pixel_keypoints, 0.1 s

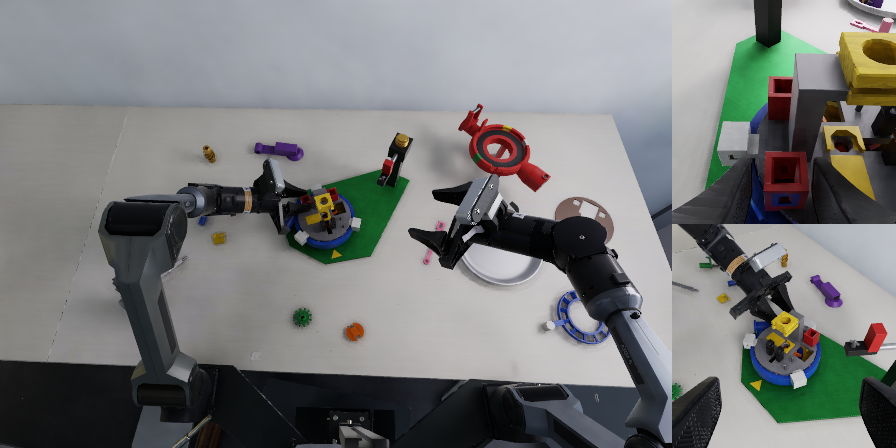R 155 -17 661, -74 -20 65, 53 -76 37, 79. L -75 -54 916, 84 -2 54, 28 87 -41, 33. Camera 871, 0 -42 -91

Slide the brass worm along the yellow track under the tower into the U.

R663508500577521499606451502 L416465496469483494462451498
